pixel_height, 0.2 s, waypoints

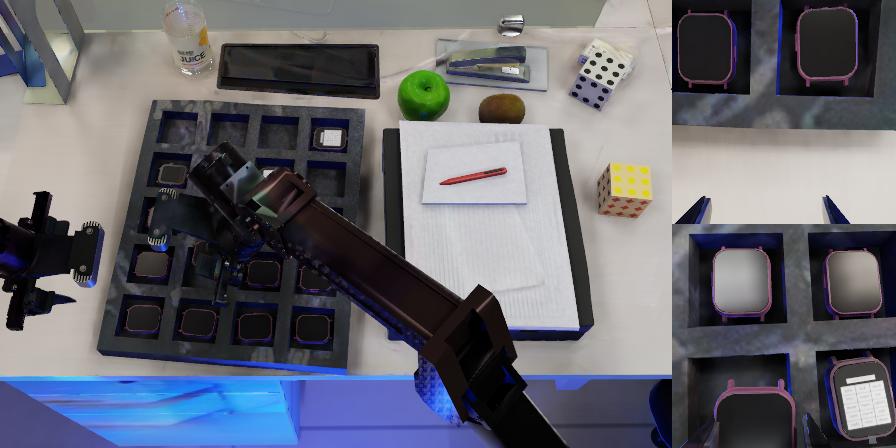R -170 854 381, -48 87 13, 13 -7 99, 38. L -346 839 340, 35 94 7, -7 10 -99, 50. Camera 914, 0 90 45, 100 1 0

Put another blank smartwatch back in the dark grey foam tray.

R204255062499494501490 L071278075499500501501
